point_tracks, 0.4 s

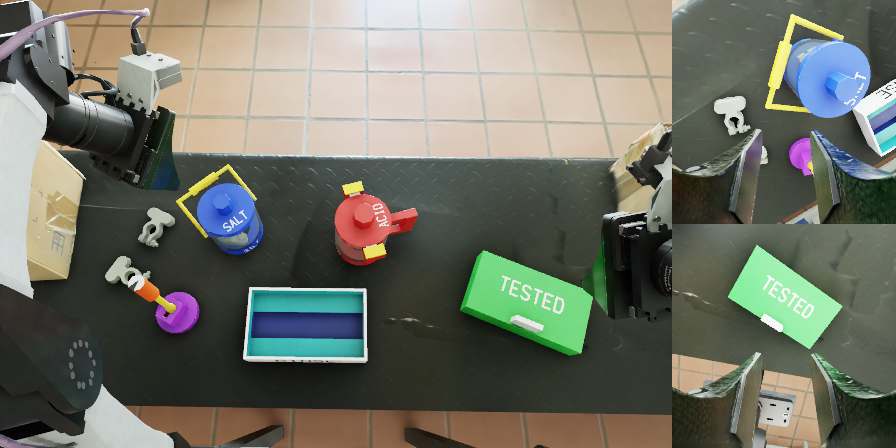R 301 59 480, -10 -16 98, 98 -18 7, 40. L -239 -68 602, 39 7 92, 83 40 -39, 39. Camera 702, 0 -38 -93
0: (712.9, 317.9, 0.362)
1: (584.1, 282.5, 0.478)
2: (635.5, 272.4, 0.482)
10: (81.6, 155.8, 0.492)
11: (177.0, 182.3, 0.591)
12: (147.9, 167.0, 0.614)

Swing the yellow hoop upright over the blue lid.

0: (712.6, 318.1, 0.362)
1: (584.0, 282.7, 0.478)
2: (635.3, 272.6, 0.482)
10: (78.9, 179.5, 0.560)
11: (172.7, 200.4, 0.640)
12: (158.3, 182.5, 0.669)
